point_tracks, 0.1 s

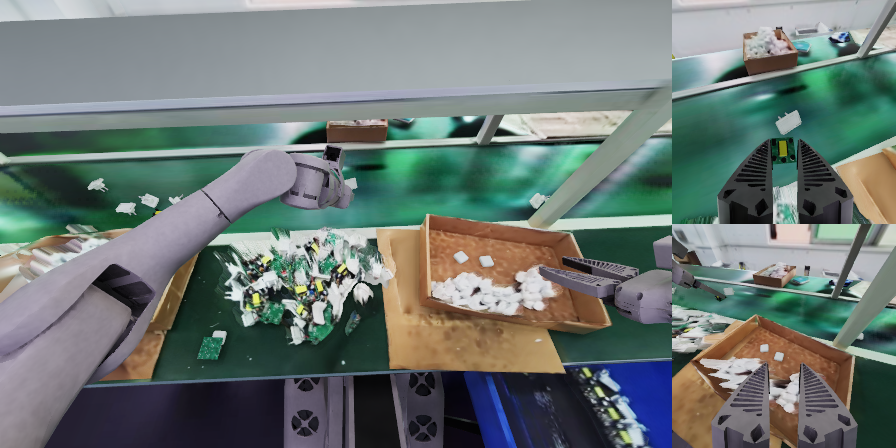R 464 90 532, -23 -12 97, 94 -28 19, 55. L 14 -84 750, 20 -4 98, 95 23 -18, 46. Camera 646, -2 -60 -80
0: (638.3, 288.1, 0.416)
1: (545.0, 273.2, 0.525)
2: (572.7, 261.8, 0.539)
10: (332.2, 191.9, 0.632)
11: (351.7, 197.9, 0.744)
12: (330.2, 193.1, 0.756)

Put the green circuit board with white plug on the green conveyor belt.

0: (638.2, 288.2, 0.416)
1: (544.6, 273.4, 0.525)
2: (573.0, 261.7, 0.540)
10: (333.8, 191.3, 0.680)
11: (345.2, 195.5, 0.796)
12: (338.7, 194.1, 0.800)
